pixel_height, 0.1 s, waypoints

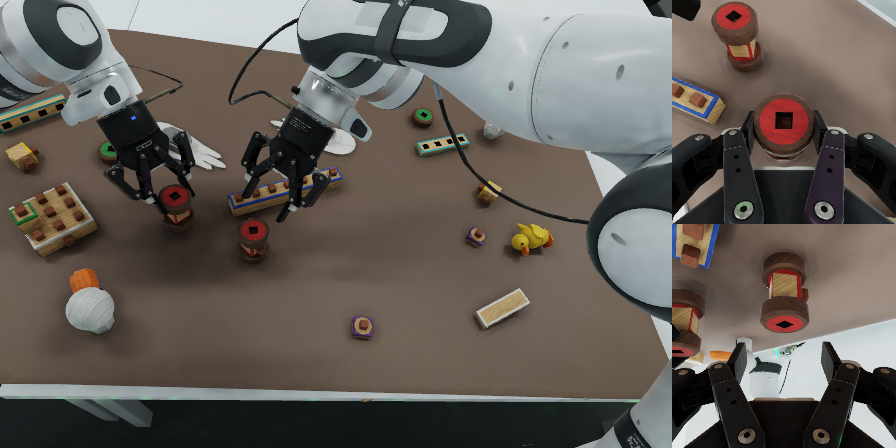R -18 597 396, -40 70 -59, 82 -1 -57, 67. L -164 635 417, 49 74 -46, -67 -2 -74, 52. Camera 714, 14 84 53, 99 -16 0

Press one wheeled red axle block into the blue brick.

R264207117500500500501 L182199079499496494460
